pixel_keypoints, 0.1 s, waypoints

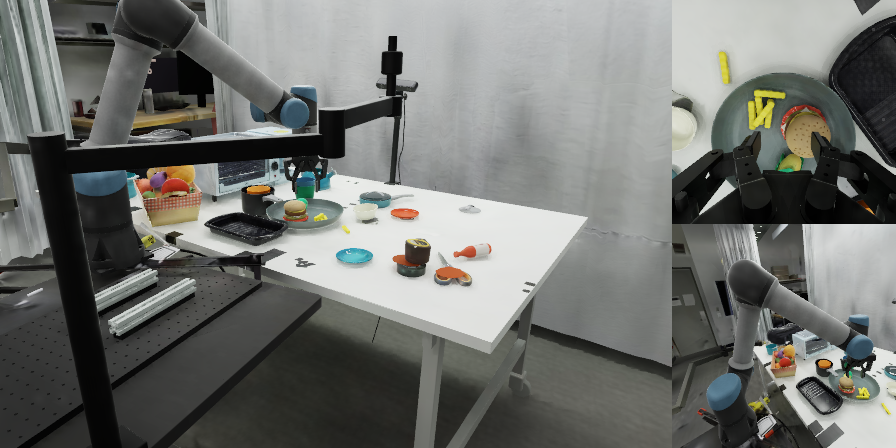R -92 -110 1524, 0 94 33, -97 8 -22, 56. Camera 524, 0 -94 -33

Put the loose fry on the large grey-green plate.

R474381492486438493465441491
